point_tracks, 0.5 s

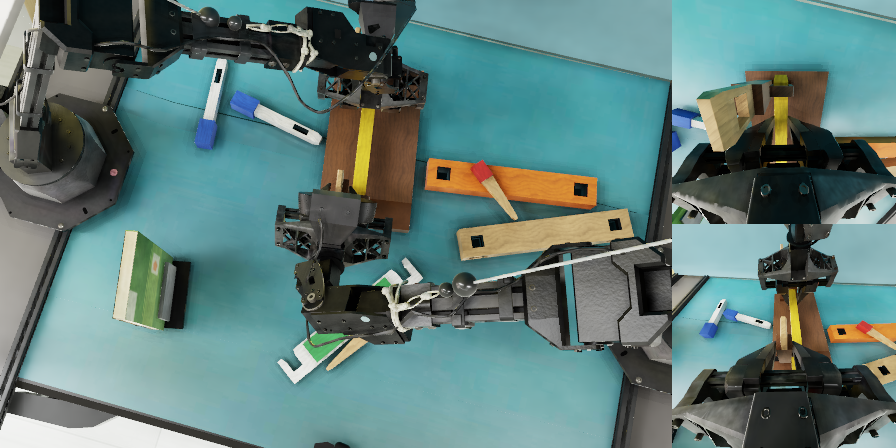R 5 -45 916, 10 -72 69, 99 12 -2, 24. L 51 -189 997, 3 3 100, 99 10 -3, 19. Camera 979, 0 -23 -97
0: (330.3, 256.7, 0.834)
1: (323.8, 189.8, 0.916)
2: (355.0, 193.4, 0.915)
10: (371.7, 79.3, 0.877)
11: (382.5, 100.3, 0.996)
12: (356.7, 97.7, 0.998)

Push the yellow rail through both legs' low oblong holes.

0: (329.9, 256.8, 0.834)
1: (318.3, 189.3, 0.917)
2: (360.1, 194.1, 0.915)
10: (371.8, 79.0, 0.877)
11: (387.3, 100.8, 0.996)
12: (351.7, 97.1, 0.998)
